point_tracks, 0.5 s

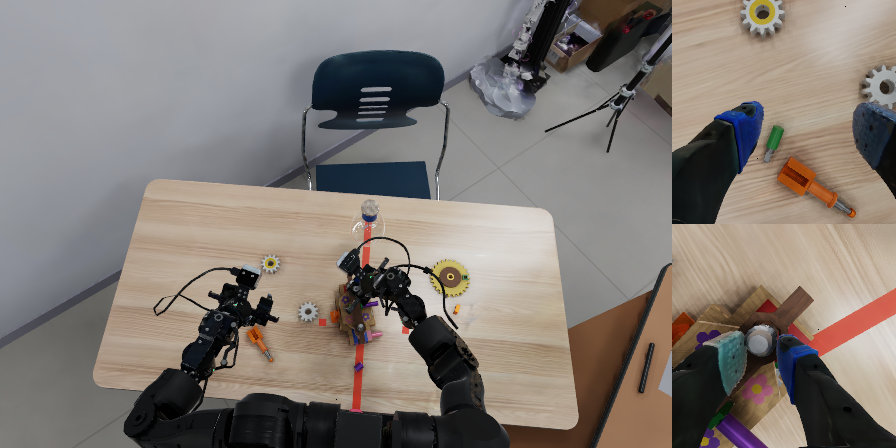R 43 154 1227, -41 12 90, 59 -72 36, 16. L -184 164 1137, 23 -20 95, 93 33 -16, 50. Camera 1249, 1 -44 -90
0: (375.8, 284.5, 1.118)
1: (348.8, 290.2, 1.220)
2: (357.0, 279.3, 1.233)
10: (236.1, 312.8, 1.022)
11: (271.4, 298.9, 1.131)
12: (244.6, 288.6, 1.142)

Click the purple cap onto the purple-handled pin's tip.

0: (375.7, 284.8, 1.118)
1: (345.8, 294.1, 1.215)
2: (359.5, 276.0, 1.237)
10: (236.2, 312.8, 1.022)
11: (271.5, 299.0, 1.131)
12: (244.5, 288.6, 1.142)
